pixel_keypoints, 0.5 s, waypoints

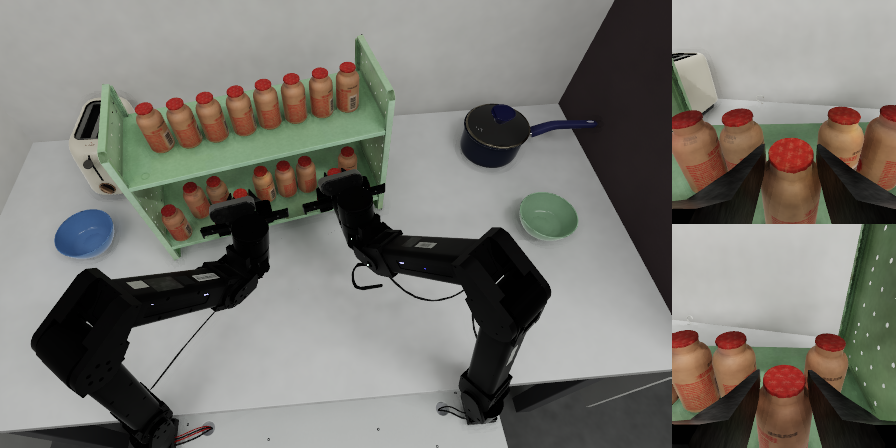R -3 -105 887, -27 -70 66, 96 -25 12, 35. L -198 -57 859, -27 -72 64, 96 -23 15, 36. Camera 843, -2 -54 -84

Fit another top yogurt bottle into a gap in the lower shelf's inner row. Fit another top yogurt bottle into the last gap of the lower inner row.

R514481498488426495506419494 L412520502415453499394460501
